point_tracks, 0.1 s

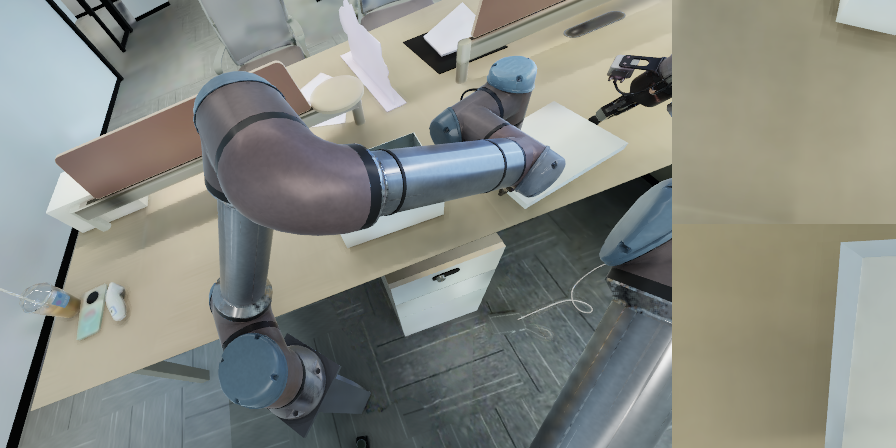R 662 -266 775, -10 19 98, -91 39 -17, 0. L 395 -109 781, 29 50 82, -42 -70 58, 88. Camera 1012, -25 -52 -82
0: (647.3, 90.5, 0.658)
1: (598.4, 118.4, 0.777)
2: (592.5, 121.0, 0.773)
10: (496.1, 149.2, 0.683)
11: (475.3, 169.2, 0.812)
12: (504.9, 195.3, 0.751)

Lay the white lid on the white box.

0: (650.9, 80.8, 0.640)
1: (600.0, 111.2, 0.758)
2: (594.0, 113.8, 0.755)
10: (499.4, 139.2, 0.660)
11: (478.1, 161.0, 0.789)
12: (508.9, 187.3, 0.727)
